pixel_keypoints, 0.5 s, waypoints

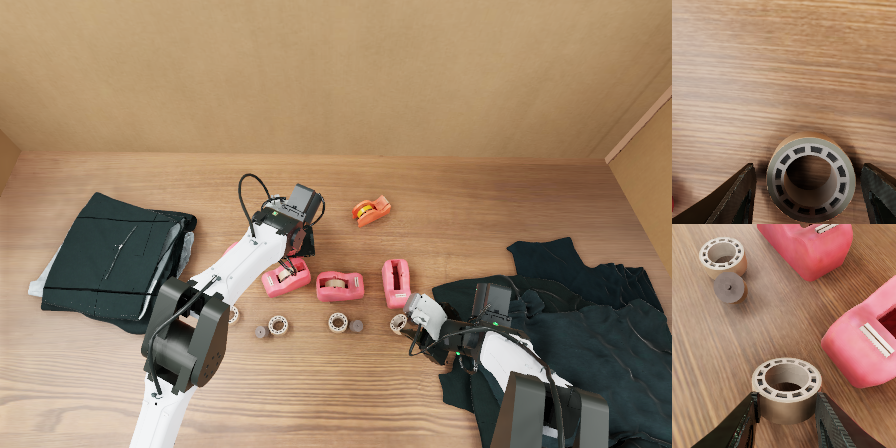R 149 208 859, -64 1 77, 49 -76 43, 33. L -106 51 974, -8 15 99, 99 -10 9, 59. Camera 889, 2 -49 -87

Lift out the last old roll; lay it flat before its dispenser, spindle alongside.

R621676500566674499575644497 L453524500473530500435535500
